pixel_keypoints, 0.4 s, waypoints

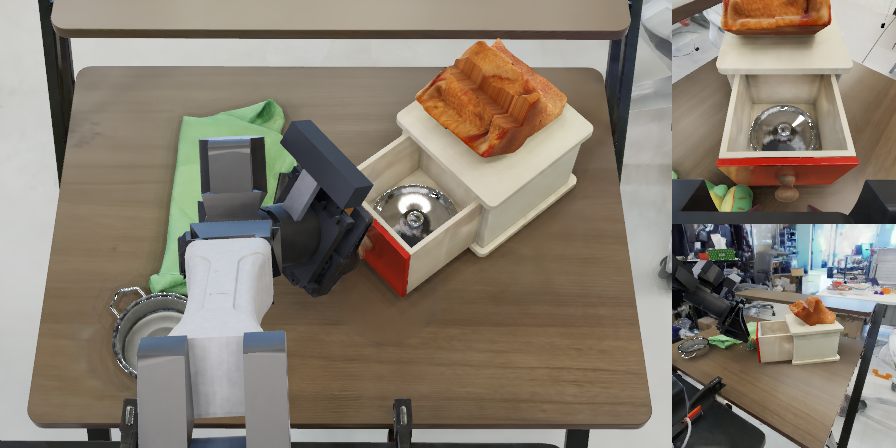R 1 28 1123, 64 -12 76, 62 67 -41, 39. Camera 1056, 0 -50 -87

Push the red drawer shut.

R459554522519494518553545520
